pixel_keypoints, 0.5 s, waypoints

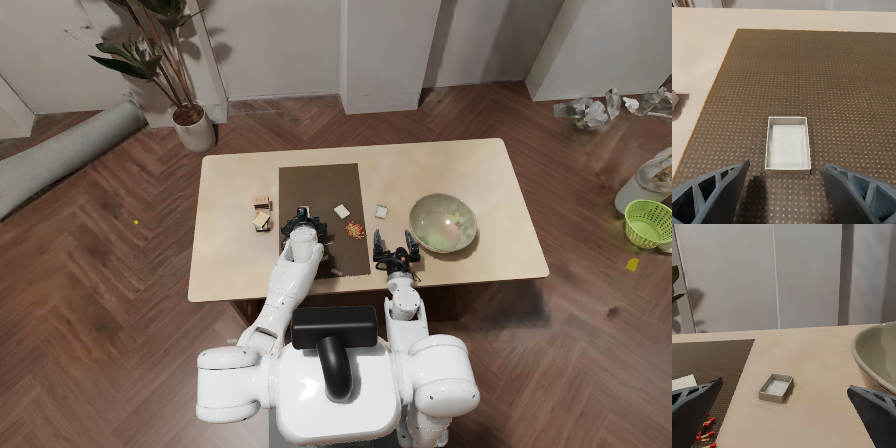R 183 25 1327, -5 -80 60, 100 -1 7, 85. L -112 -15 1409, -8 -34 94, 99 -11 5, 48. Camera 1262, -1 -49 -87

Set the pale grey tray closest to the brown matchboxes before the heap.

L468504533476485530460487530
